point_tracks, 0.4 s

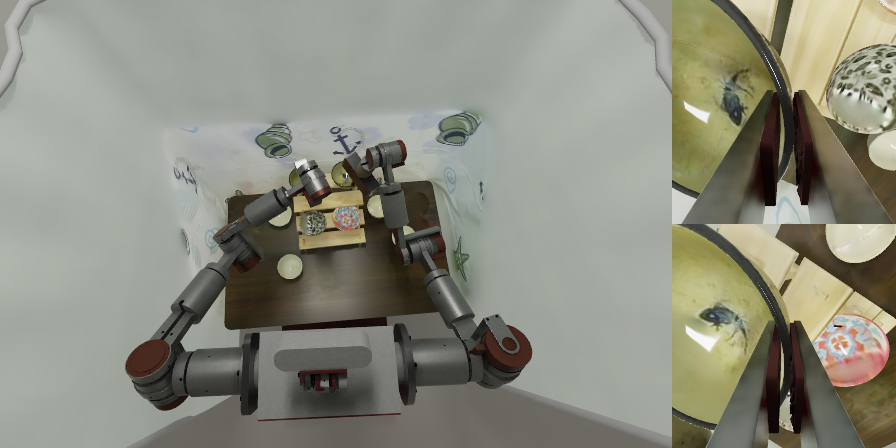R 72 -154 1235, -12 13 98, 58 81 -4, 3. L -104 -126 1221, -7 11 99, 36 93 -8, 6. Camera 1425, -1 -32 -95
0: (360.8, 175.1, 1.117)
1: (352.9, 181.5, 1.235)
2: (356.5, 186.4, 1.234)
10: (308.2, 183.2, 1.102)
11: (309.9, 193.9, 1.220)
12: (307.4, 187.6, 1.222)

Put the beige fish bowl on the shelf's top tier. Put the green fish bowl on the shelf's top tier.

0: (358.9, 173.9, 1.130)
1: (351.6, 180.4, 1.249)
2: (354.5, 184.6, 1.248)
10: (310.4, 180.5, 1.121)
11: (311.6, 190.4, 1.239)
12: (309.7, 185.6, 1.241)
